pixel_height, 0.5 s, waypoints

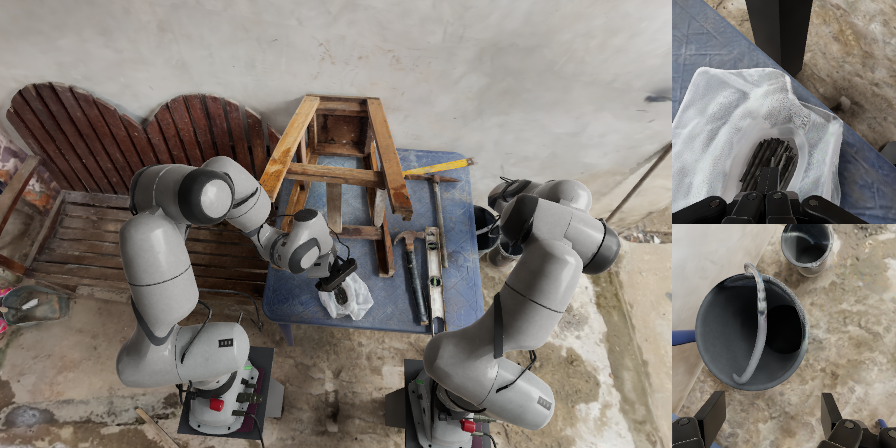R 671 1249 645, 5 98 19, 42 15 -89, 70. L 27 1221 375, 27 90 -34, -78 0 -63, 1. Camera 1292, 1 89 45, 100 -2 0

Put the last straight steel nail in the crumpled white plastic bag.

R509224042500500500501 L338292069500501500501
